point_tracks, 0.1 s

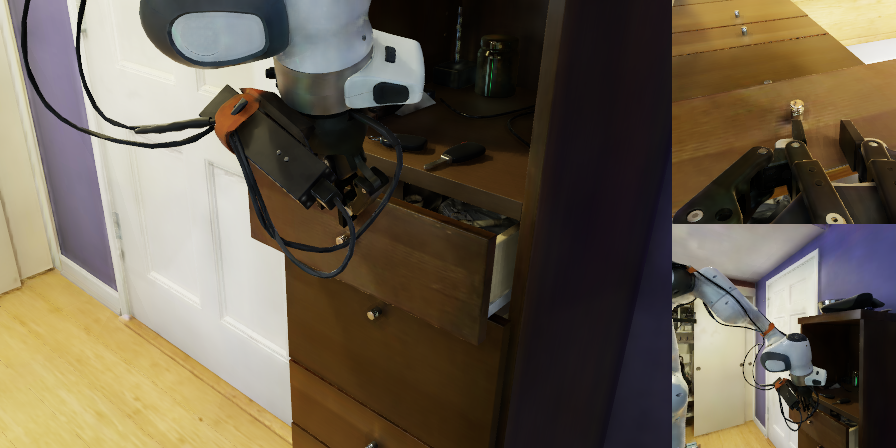R 1 -21 753, 6 62 78, -69 -54 48, 30. Camera 512, 0 -90 -45
0: (329.3, 124.7, 0.658)
1: (353.2, 217.4, 0.741)
2: (321.8, 193.1, 0.765)

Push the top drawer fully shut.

0: (353.9, 122.0, 0.676)
1: (380.6, 208.3, 0.761)
2: (348.5, 185.7, 0.785)
